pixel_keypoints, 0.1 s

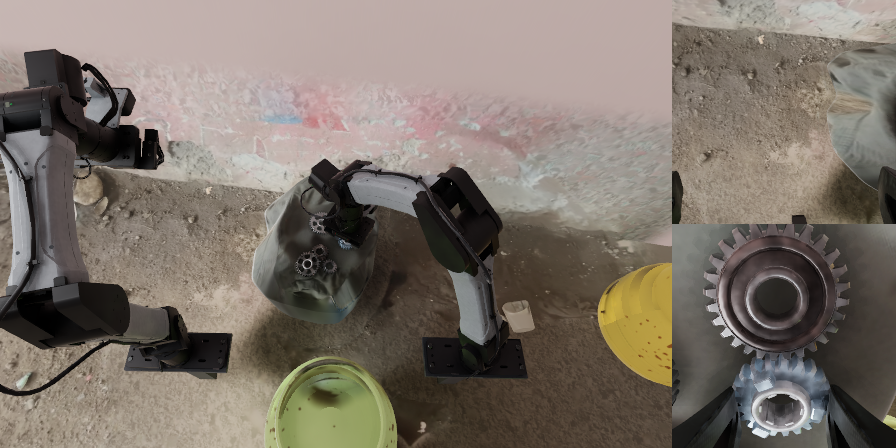R 28 38 973, -1 49 87, 87 44 -23, 44. L -368 -122 726, 1 3 100, 100 2 -1, 98. Camera 886, 1 -49 -87

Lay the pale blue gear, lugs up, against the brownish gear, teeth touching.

R513483502503513500520528504 L256375500
